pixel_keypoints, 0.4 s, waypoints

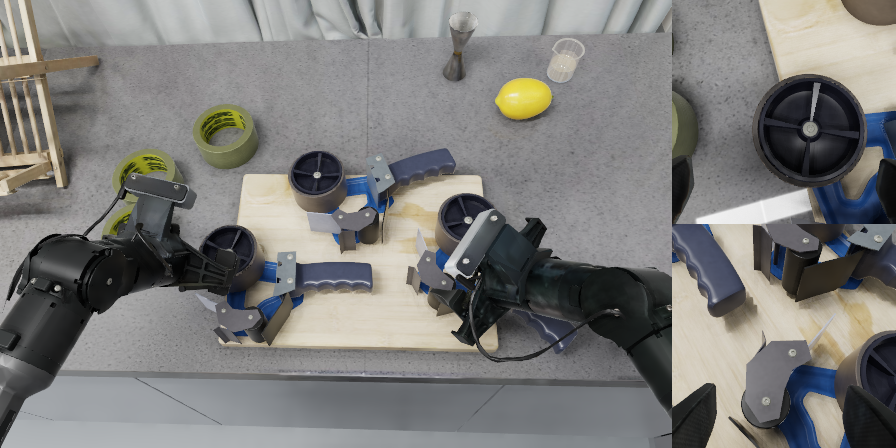R 146 57 640, -47 -3 88, 59 -76 28, 66. L -181 39 680, 21 -1 98, 95 24 -20, 100. Camera 722, -7 -47 -88

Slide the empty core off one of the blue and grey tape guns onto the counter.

R645536513563606494579522505 L306565490402573491319537493
